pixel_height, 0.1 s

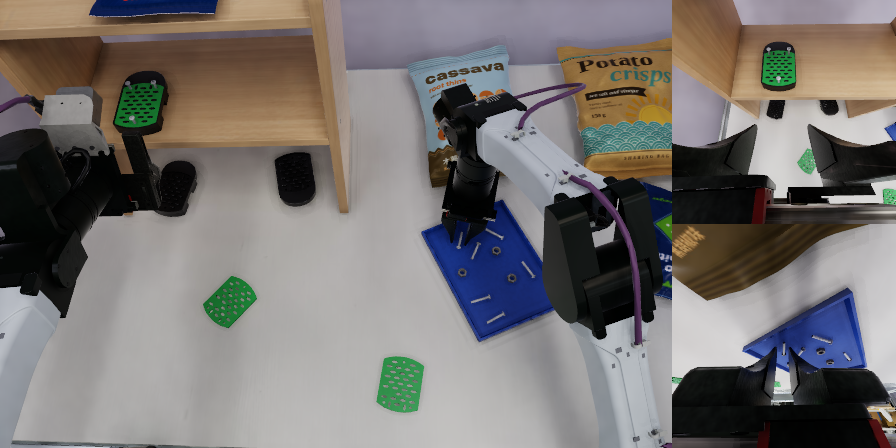R 137 836 408, 0 100 -3, 96 -1 -27, 18. L -329 606 407, 2 44 90, 100 1 -2, 78. Camera 852, -7 88 46, 100 8 0

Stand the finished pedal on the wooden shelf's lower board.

R461234016500500500501 L146186224501498500499
